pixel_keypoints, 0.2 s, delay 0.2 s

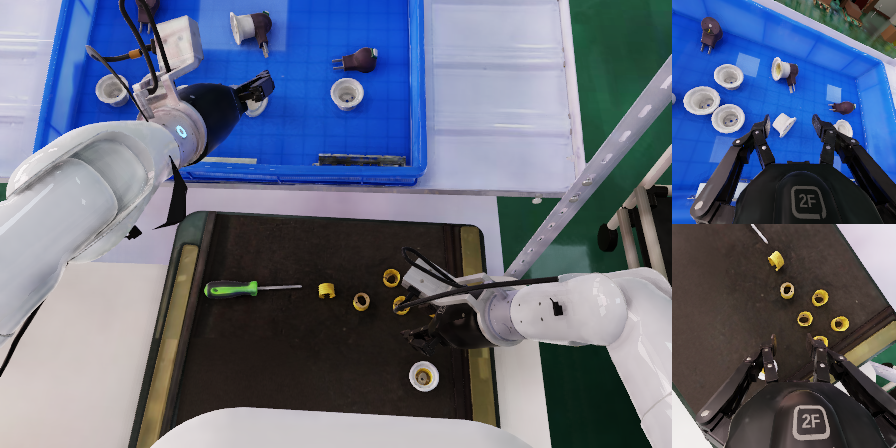R 129 159 952, -34 19 92, 60 -71 37, 44. L -129 -198 825, 16 -44 88, 95 -19 -26, 65. Camera 1033, 0 -43 -90

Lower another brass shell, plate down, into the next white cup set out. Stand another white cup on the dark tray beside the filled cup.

R598604535554629538583589533 L381324500439278499382301501
